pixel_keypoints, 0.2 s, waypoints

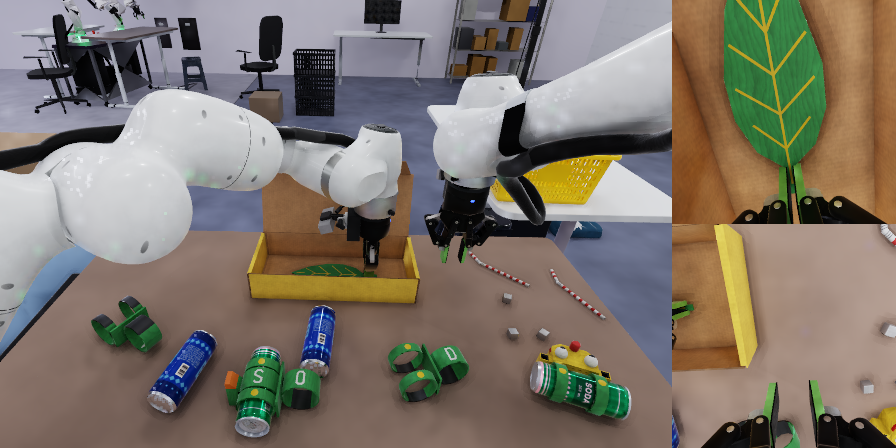R 237 63 762, -1 84 54, 100 2 -2, 32. L 77 112 882, -1 84 54, 4 -54 84, 8. Camera 595, 1 -84 -54

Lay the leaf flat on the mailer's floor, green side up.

R627469500 L536513507533572503533580511
